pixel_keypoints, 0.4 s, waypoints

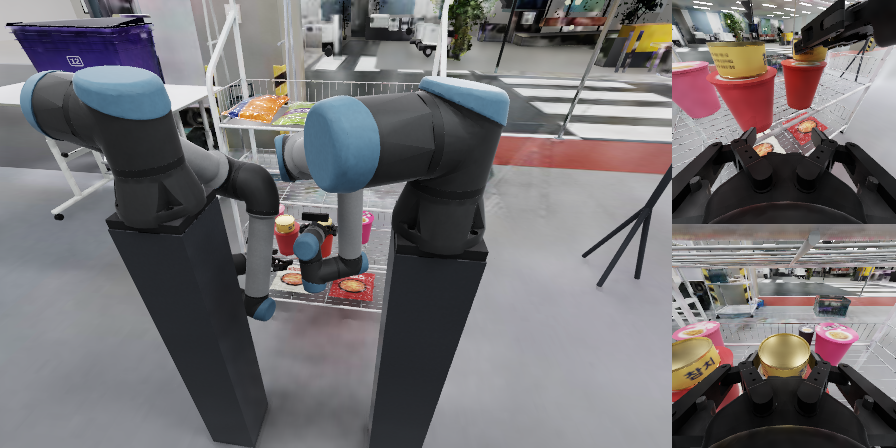R -54 6 1241, 13 -23 96, 99 8 -12, 71. L -204 128 1239, 62 -4 78, 73 39 -56, 85. Camera 323, 0 -82 -57

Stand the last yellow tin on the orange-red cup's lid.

R479515501479502499492504503 L423556500458559498438539503
